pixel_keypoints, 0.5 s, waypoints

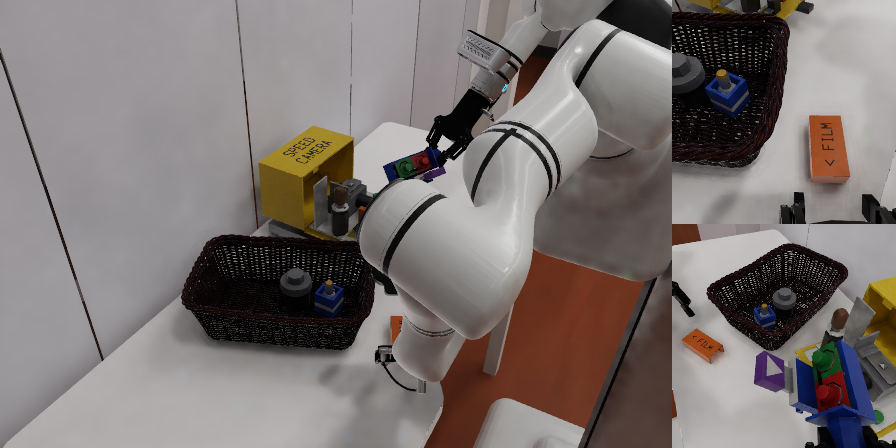R 185 -127 1114, -57 79 21, -55 -56 63, 28. L 105 204 899, 1 32 95, 100 3 -2, 56. Camera 731, 0 -81 -58

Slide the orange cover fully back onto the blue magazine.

R638319500602403508595395492 L577679550592694544545692544
